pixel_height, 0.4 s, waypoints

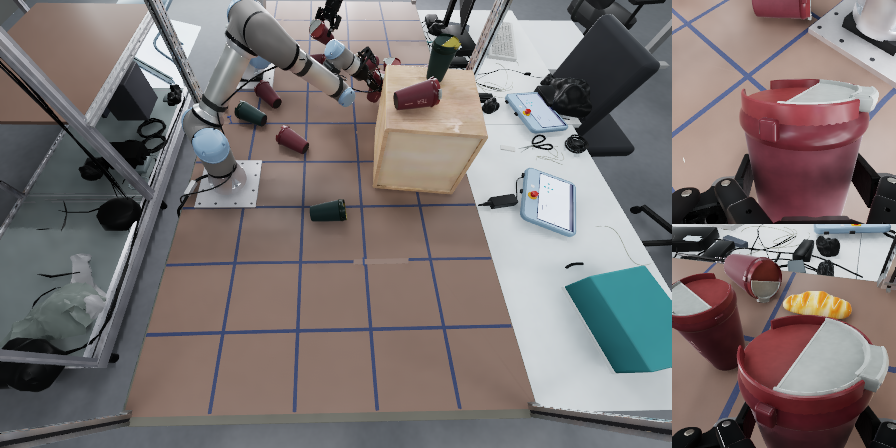R 213 878 1256, 71 67 22, 29 1 -96, 79. L -60 816 1583, -41 78 -47, -73 3 68, 78. Camera 993, 1 87 48, 100 -1 0

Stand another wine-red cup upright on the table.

R395087095510500467459 L338027148452445527460
